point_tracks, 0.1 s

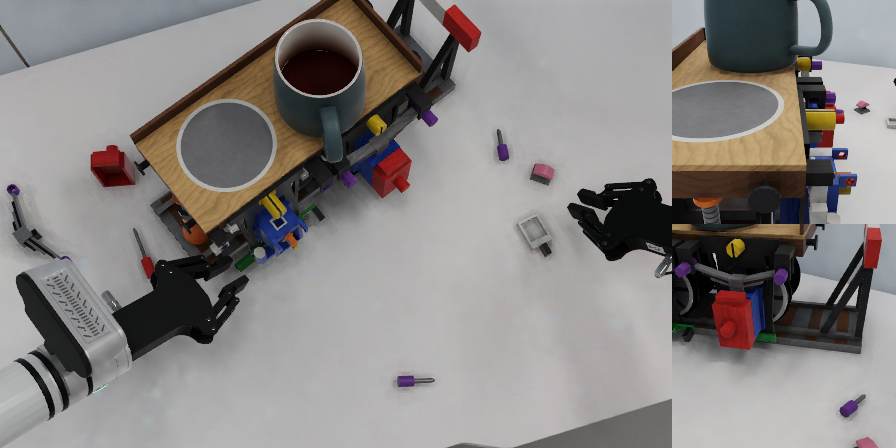R 258 -20 909, -61 -27 74, 61 -76 23, 13. L -107 52 870, 68 -40 62, 64 74 -22, 20. Camera 922, 0 -30 -96
0: (688.6, 237.7, 0.820)
1: (574.8, 216.8, 0.905)
2: (592.2, 193.0, 0.913)
10: (129.7, 333.2, 0.796)
11: (241.3, 291.1, 0.866)
12: (216.8, 260.8, 0.875)

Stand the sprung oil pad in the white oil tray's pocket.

0: (717.1, 230.2, 0.828)
1: (600.0, 211.3, 0.911)
2: (615.5, 188.1, 0.919)
10: (129.7, 333.1, 0.796)
11: (241.4, 291.1, 0.866)
12: (216.7, 260.6, 0.875)
